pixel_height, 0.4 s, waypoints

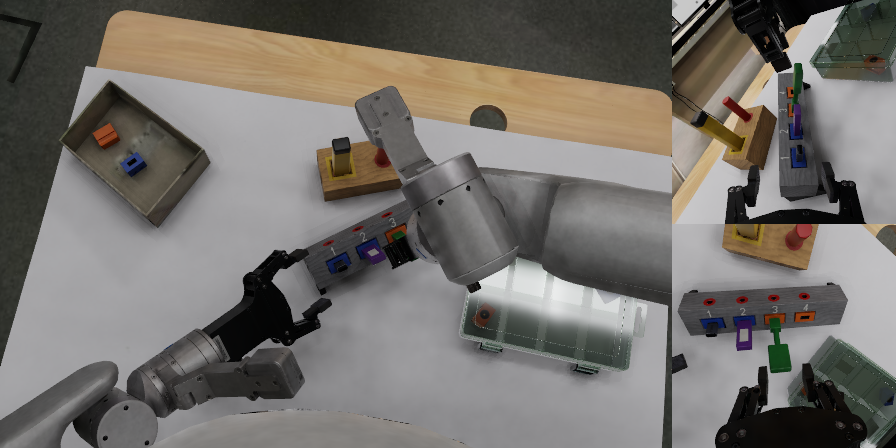R 91 798 185, -1 99 17, 89 -7 45, 33. L -34 854 149, 71 36 60, 39 50 -77, 59. Camera 944, 0 97 25, 100 0 0

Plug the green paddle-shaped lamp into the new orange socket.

R440241156514501497501 L306284090500500500501
